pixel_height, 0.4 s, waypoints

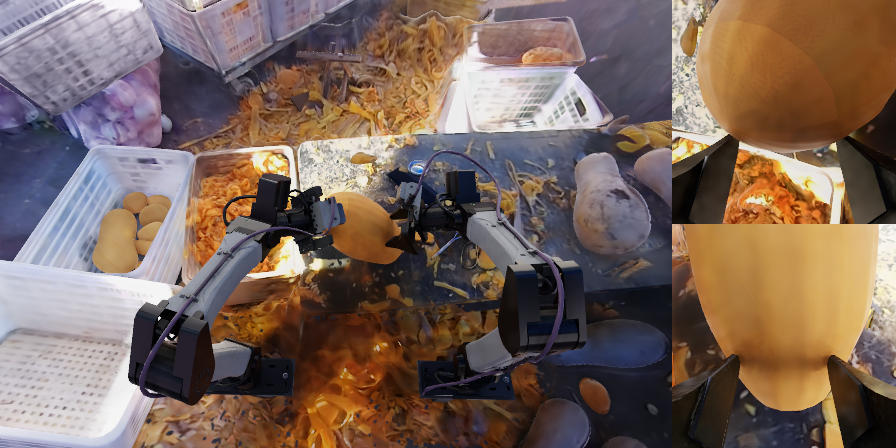R 124 759 449, -89 42 20, 20 -4 98, 73. L -48 734 456, 70 57 43, 22 40 -89, 79. Camera 909, -1 85 52, 100 2 0

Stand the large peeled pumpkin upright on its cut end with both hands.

R404238135499497515499 L357219205509526504499
